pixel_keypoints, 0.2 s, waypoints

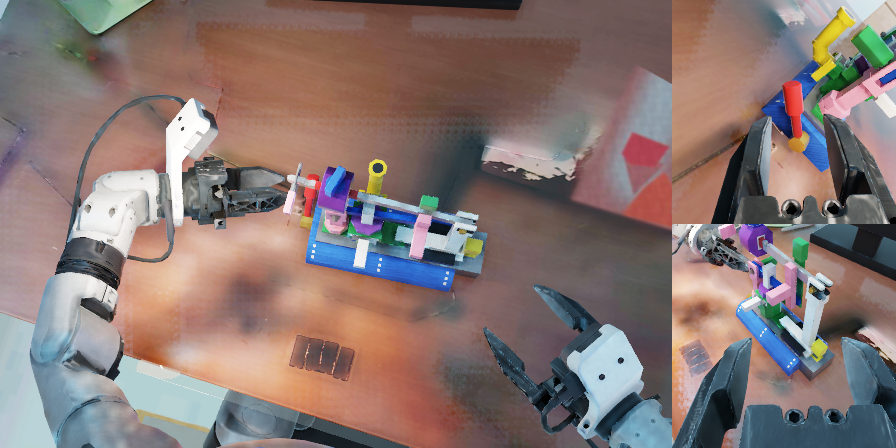R 169 85 777, -59 -64 49, 77 -62 13, 60. L -65 -41 937, 96 -8 28, 27 56 -79, 34. Camera 961, 0 -23 -97

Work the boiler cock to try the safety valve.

R777783502646684501712598503 L335457500449467498438427502
